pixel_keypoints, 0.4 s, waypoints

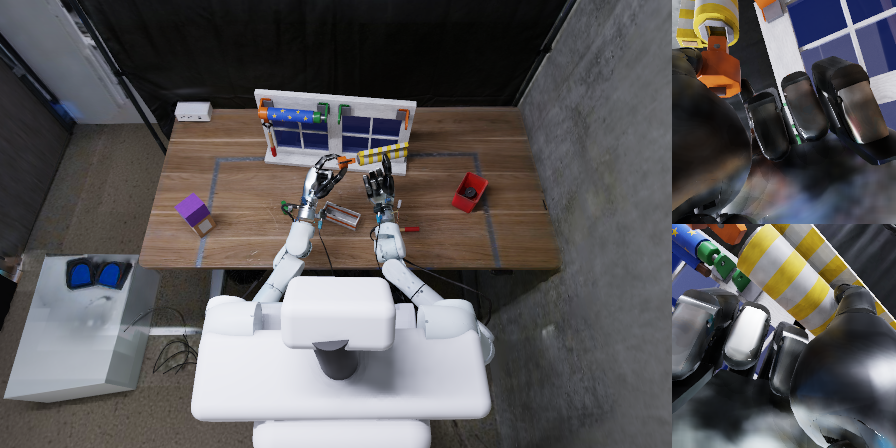R 144 -211 1243, -18 -90 -39, 17 36 -92, 40, tips -25 -136 245, -24 -189 246, -5 -142 145, 20 -138 143, 37 -147 131. L 20 -183 1235, 88 -44 -19, -25 -76 60, 36, tips -44 144 231, -44 191 230, -20 155 132, 0 156 130, 15 166 116. Camera 1308, -2 -46 -89

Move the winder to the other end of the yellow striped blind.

R551453500544397491548401509t500501500i500500500r500500500 L476437503508405495511416507t500499500i500500500
